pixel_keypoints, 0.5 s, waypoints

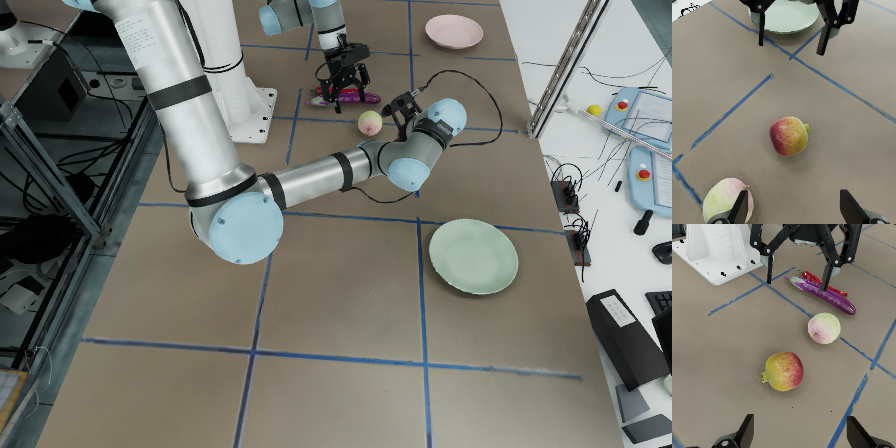R 156 -205 1180, -22 3 98, 80 -56 20, 88. L 44 -336 1266, 26 82 51, -81 47 -35, 87. Camera 1001, 1 -58 -82

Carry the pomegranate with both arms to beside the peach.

done
